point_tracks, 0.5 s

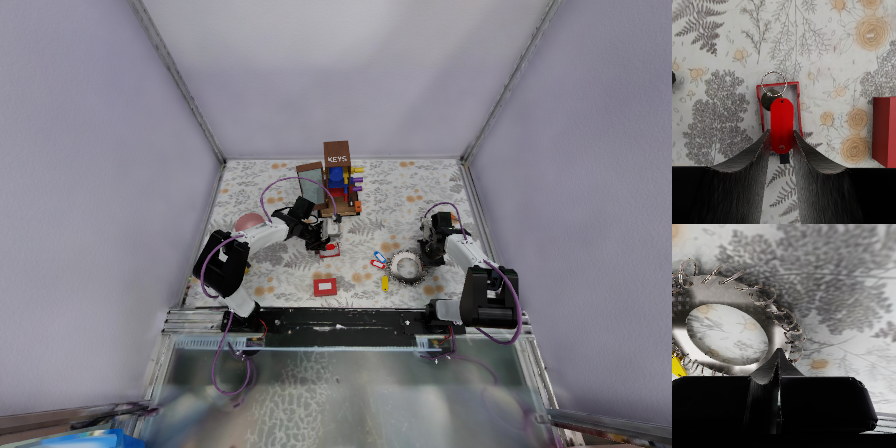R 324 158 982, -7 35 93, 100 1 7, 0. L -41 82 1000, 70 35 62, 2 86 -51, 22. Camera 957, -2 -51 -86
0: (437.6, 259.6, 0.870)
1: (421.0, 266.9, 0.981)
2: (426.3, 266.9, 0.983)
10: (300.0, 235.5, 0.926)
11: (325.1, 250.9, 0.990)
12: (325.1, 240.9, 1.011)

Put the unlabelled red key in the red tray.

0: (438.9, 262.7, 0.880)
1: (425.2, 271.7, 0.990)
2: (430.6, 271.5, 0.990)
10: (304.7, 235.8, 0.931)
11: (325.6, 250.2, 1.010)
12: (325.6, 245.4, 1.020)
